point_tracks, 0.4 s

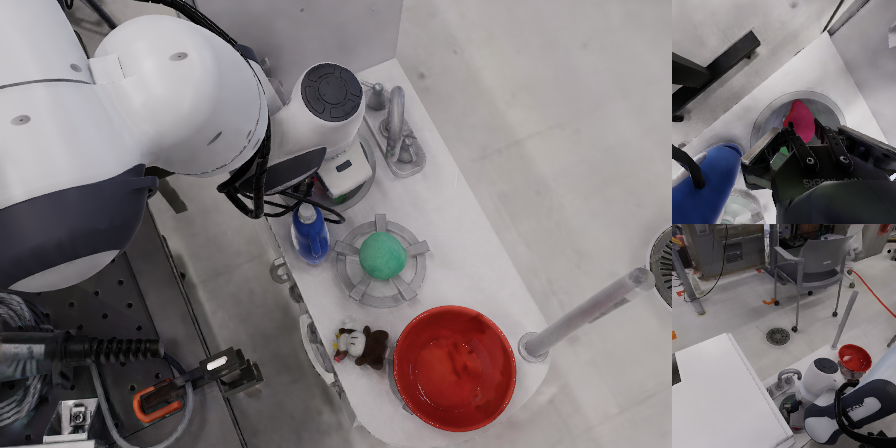R -45 -96 1088, -12 14 98, 23 -96 16, 38. Camera 981, 0 -34 -94
0: (314.6, 143.9, 0.970)
1: (303.4, 180.4, 1.083)
2: (311.9, 145.7, 1.092)

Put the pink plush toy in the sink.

0: (317.1, 147.6, 0.979)
1: (302.2, 192.2, 1.089)
2: (314.0, 142.4, 1.104)
